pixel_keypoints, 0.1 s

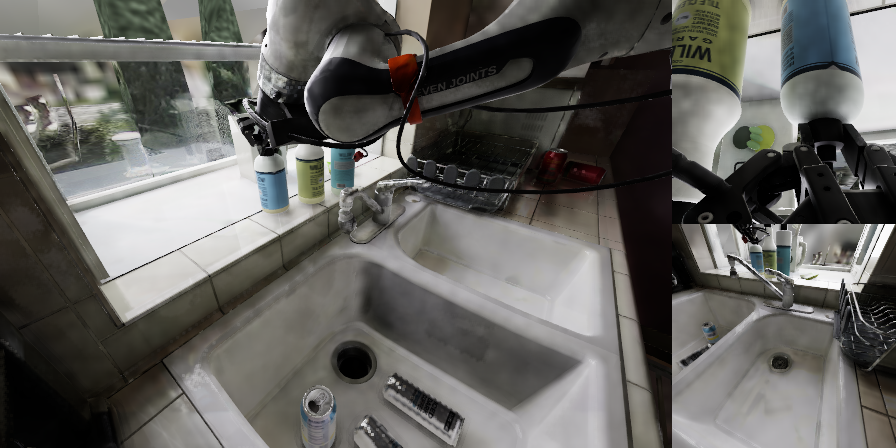R -143 -161 566, -38 34 86, -82 30 -49, 28. Camera 400, 0 -85 -52

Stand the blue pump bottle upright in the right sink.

R444323495439383487427385506
